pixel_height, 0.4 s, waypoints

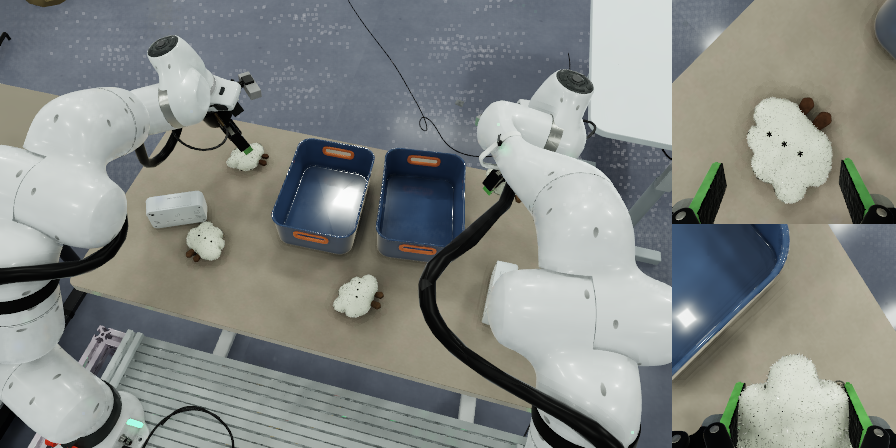R 386 910 741, -12 98 16, 79 0 61, 77. L -247 935 900, 29 94 18, 53 0 -85, 89. Camera 1016, 0 83 56, 100 0 0

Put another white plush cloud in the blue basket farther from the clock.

R458164136516503496460 L242141082500500500500
